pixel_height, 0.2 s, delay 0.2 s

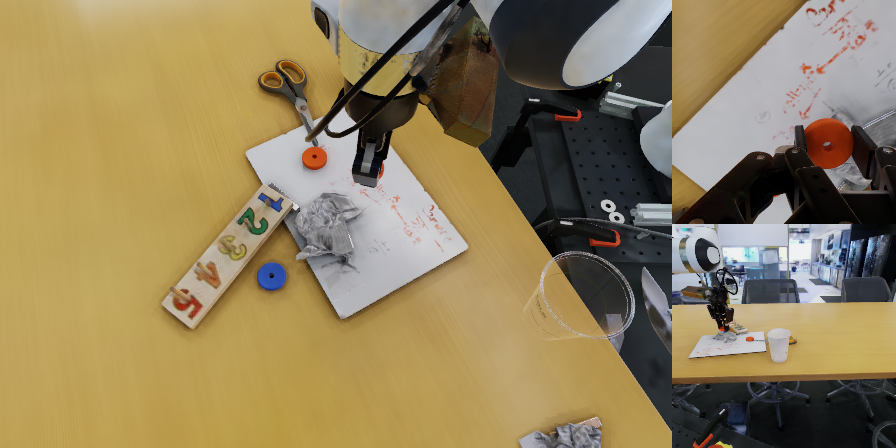R 42 451 311, 0 100 1, -24 1 -97, 37. Camera 544, -1 89 45, 100 1 0

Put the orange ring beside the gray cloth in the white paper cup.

R373070130498505499463
